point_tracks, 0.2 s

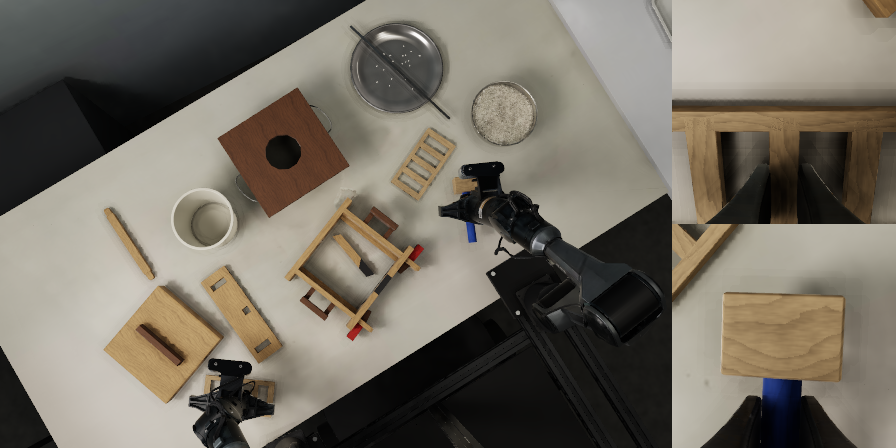R 271 -43 1302, -13 -14 98, 99 -9 12, 17. L -199 352 1288, 0 9 100, 99 10 -1, 11. Camera 1331, 0 -10 -100
0: (489.9, 210.0, 1.184)
1: (459.7, 203.8, 1.299)
2: (476.8, 202.2, 1.304)
10: (228.0, 409.6, 1.168)
11: (245.6, 398.4, 1.288)
12: (230.2, 396.7, 1.288)

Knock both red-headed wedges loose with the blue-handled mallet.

0: (489.9, 209.1, 1.179)
1: (461.0, 201.8, 1.294)
2: (473.9, 200.6, 1.298)
10: (229.3, 410.4, 1.174)
11: (244.6, 399.9, 1.293)
12: (234.8, 398.8, 1.293)
